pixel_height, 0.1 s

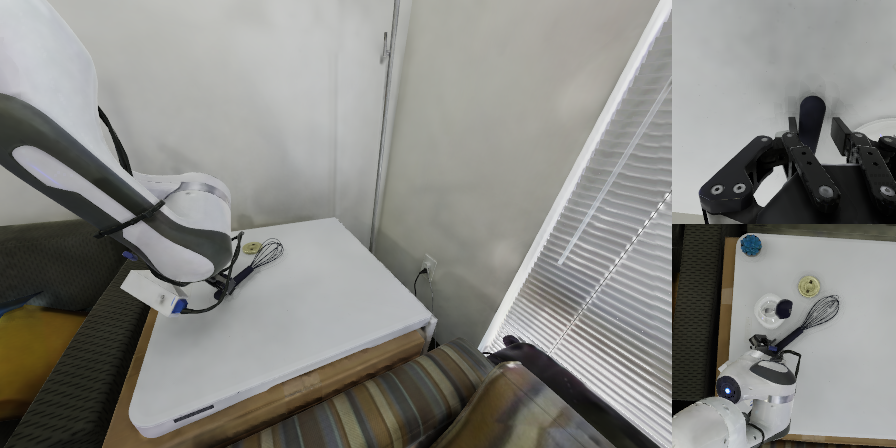R -267 416 442, 13 90 41, -90 -6 43, 39. Camera 440, 2 45 89, 100 -5 0

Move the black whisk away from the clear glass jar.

R226288018500499499501
